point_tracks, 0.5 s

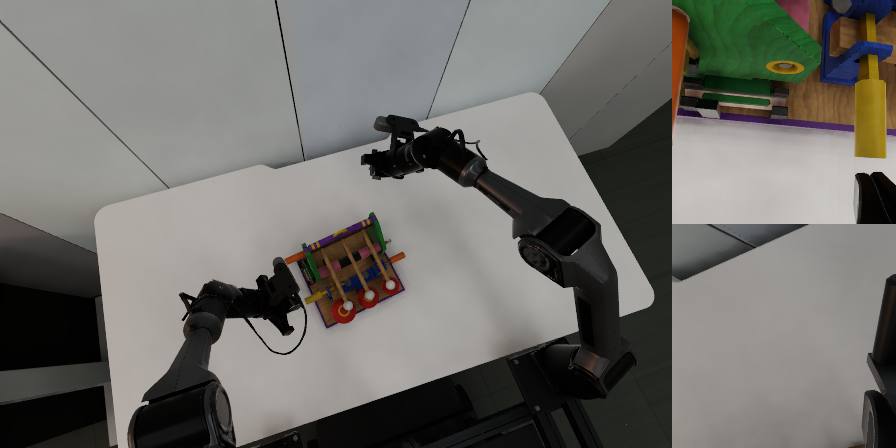R 100 -125 853, -34 10 93, 94 8 34, 19. L -91 184 827, 56 20 80, 50 70 -52, 0. Camera 916, 0 -31 -95
0: (405.0, 157.3, 0.740)
1: (370.9, 169.9, 0.846)
2: (385.9, 172.0, 0.859)
10: (257.4, 303.2, 0.730)
11: (298.0, 307.8, 0.822)
12: (294.2, 300.7, 0.832)

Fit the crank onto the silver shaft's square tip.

0: (417.2, 161.0, 0.689)
1: (385.5, 178.9, 0.799)
2: (393.2, 183.1, 0.803)
10: (257.9, 303.7, 0.734)
11: (298.4, 308.7, 0.824)
12: (294.6, 301.7, 0.835)
